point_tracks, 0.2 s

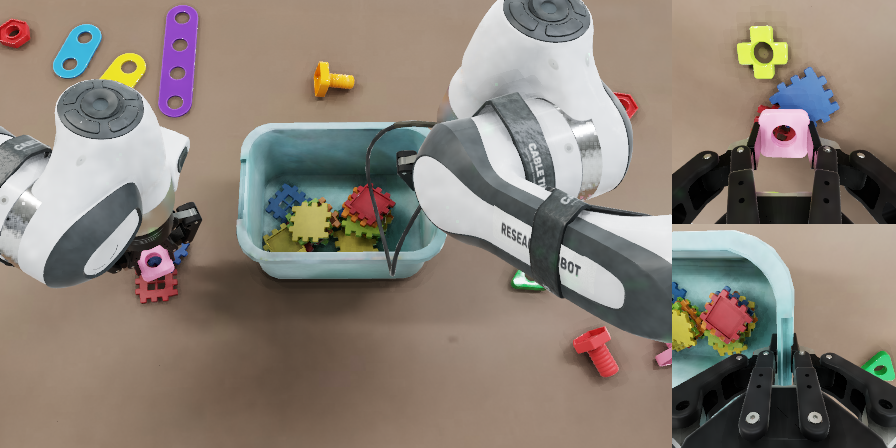R 125 -38 833, -12 38 92, 99 4 12, 14. L -239 46 860, -12 42 90, 88 -37 29, 42. Camera 856, 1 -38 -93
0: (463.2, 147.7, 0.723)
1: (421.5, 193.2, 0.831)
2: (447.7, 194.5, 0.835)
10: (139.9, 220.2, 0.752)
11: (175.8, 250.2, 0.869)
12: (130.2, 268.6, 0.851)

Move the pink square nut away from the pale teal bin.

0: (463.2, 147.7, 0.723)
1: (427.0, 193.5, 0.832)
2: (442.3, 194.3, 0.835)
10: (112.4, 211.8, 0.717)
11: (148.9, 245.0, 0.831)
12: (116.5, 258.4, 0.820)
